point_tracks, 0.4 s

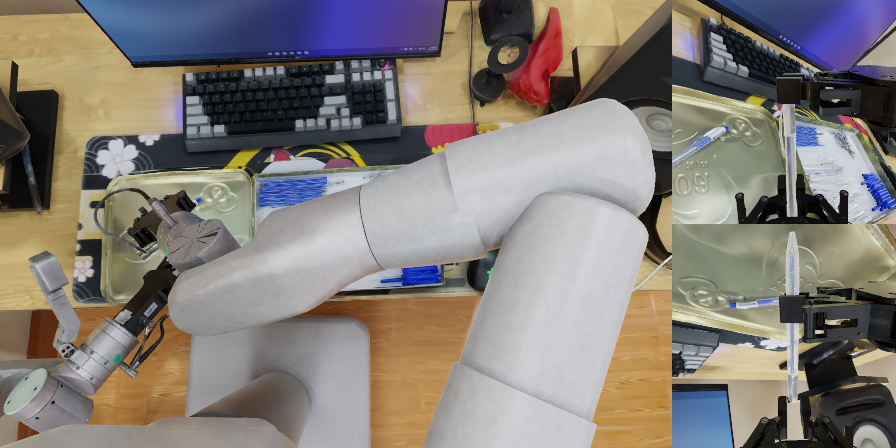R -257 -20 643, -56 -24 79, -70 64 -31, 12. L -222 49 696, 53 -71 47, 72 7 -69, 8. Camera 768, -1 -23 -97
0: (177.4, 231.8, 0.548)
1: (162.2, 202.9, 0.648)
2: (143.1, 217.4, 0.638)
10: (131.6, 320.1, 0.639)
11: (194.5, 257.5, 0.686)
12: (185.1, 255.2, 0.706)

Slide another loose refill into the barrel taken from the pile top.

0: (169.2, 222.5, 0.537)
1: (154.9, 194.6, 0.637)
2: (135.6, 209.1, 0.627)
10: (131.5, 320.0, 0.639)
11: (193.0, 257.1, 0.689)
12: (186.4, 255.5, 0.703)
